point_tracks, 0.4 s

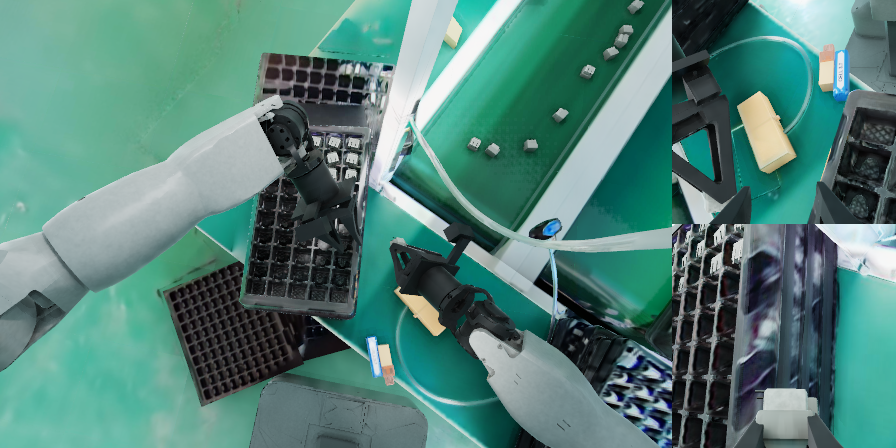R 112 45 771, -48 -52 71, 76 17 63, 17. L 21 29 709, 45 79 41, -88 33 34, 30. Camera 918, -1 -21 -98
0: (443.7, 292.3, 0.685)
1: (392.4, 248.3, 0.759)
2: (406.4, 251.1, 0.782)
10: (313.9, 180.8, 0.660)
11: (335.3, 246.8, 0.718)
12: (362.8, 237.1, 0.700)

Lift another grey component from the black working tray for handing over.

0: (433.6, 248.5, 0.742)
1: (406.0, 208.8, 0.834)
2: (418.9, 213.2, 0.845)
10: (301.5, 168.6, 0.639)
11: (316.7, 224.3, 0.727)
12: (341.6, 219.5, 0.715)
